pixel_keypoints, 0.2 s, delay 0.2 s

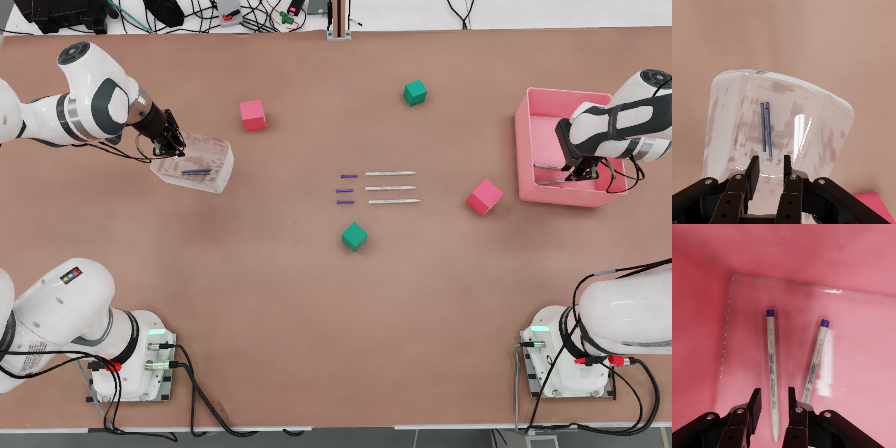R 644 -141 1110, 1 41 91, -8 -91 41, 29. L -419 -202 1077, 21 35 91, -3 -93 36, 27. Camera 1040, -1 -36 -93

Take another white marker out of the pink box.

R762389498740437500733410501 L317350500346379499345397501
